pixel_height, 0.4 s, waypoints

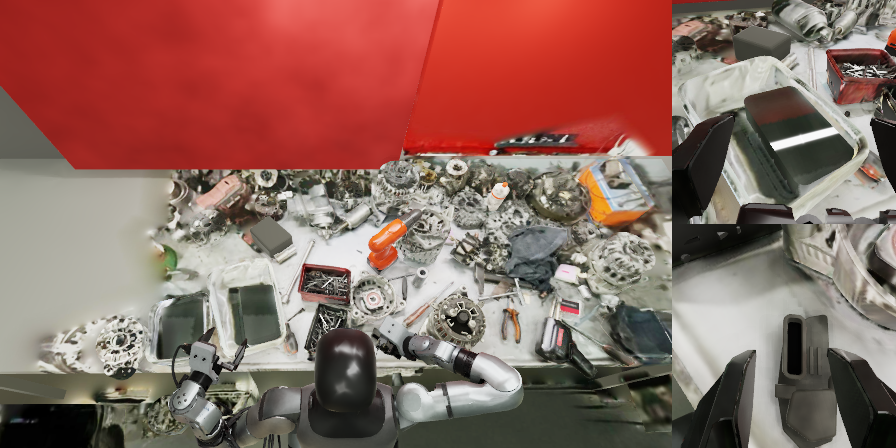R 155 1050 269, -52 78 35, 57 2 82, 39. L -240 915 238, 34 29 90, 94 -4 -34, 82. Camera 1098, 2 85 52, 100 -2 0

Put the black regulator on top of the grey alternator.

R381341018502501499495
